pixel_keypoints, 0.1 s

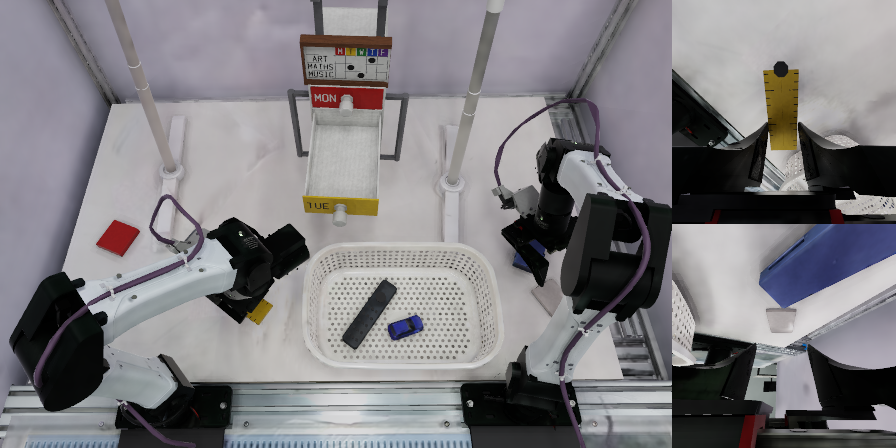R 416 83 947, 13 67 73, 88 -43 23, 80. L -169 136 912, -37 19 91, 56 -74 38, 43. Camera 944, -2 -51 -86

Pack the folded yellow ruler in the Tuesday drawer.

R731502500696584499739546500 L420587433409577434400589453
